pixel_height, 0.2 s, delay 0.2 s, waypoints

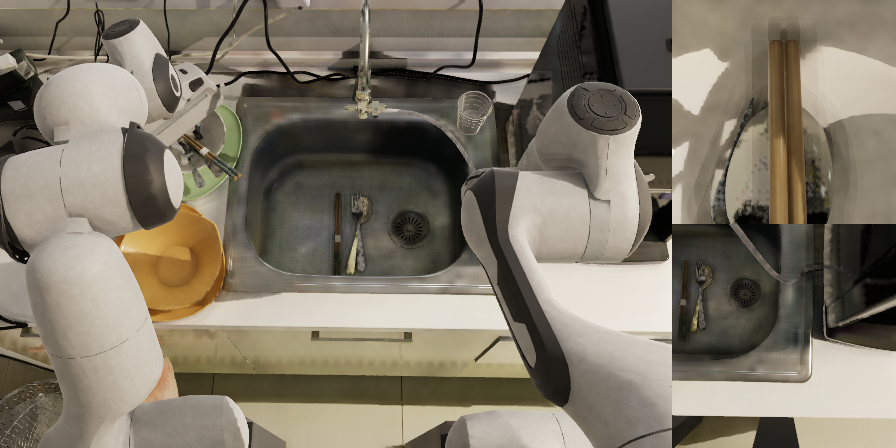R 263 791 349, 3 100 5, 100 -3 0, 78. L -310 1080 635, 21 96 -20, 71 -1 70, 29. Camera 1343, -1 92 38, 100 1 0

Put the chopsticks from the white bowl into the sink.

L190140265500499500492
